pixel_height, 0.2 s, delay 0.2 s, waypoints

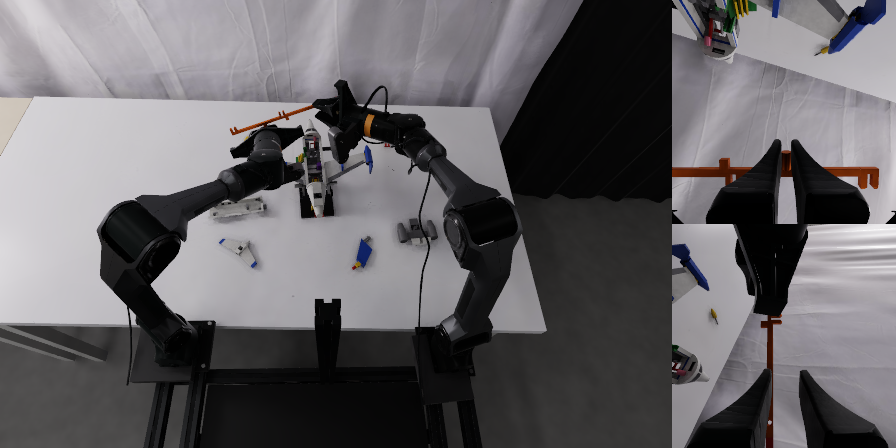R -20 614 638, -81 24 54, -20 -97 14, 23. L -145 676 629, -14 47 87, -95 18 -26, 8. Camera 918, 2 87 49, 100 -2 0

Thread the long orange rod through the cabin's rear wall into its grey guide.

R321110304499500500499 L269127263508507507492
